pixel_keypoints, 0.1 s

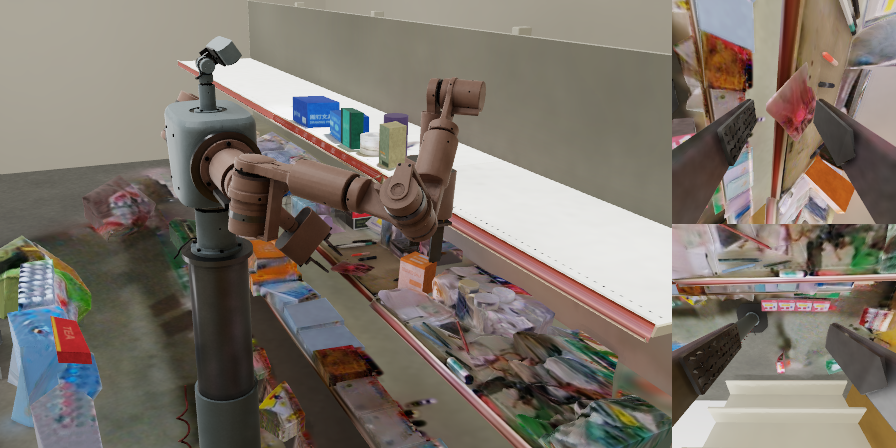R 185 50 1438, -2 94 34, 37 32 -87, 82. L -15 111 2080, 59 56 58, 63 -77 10, 57. Camera 852, 0 -94 -34

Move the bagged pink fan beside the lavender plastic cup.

R591454500576523500599549500 L471522500504538500486571500
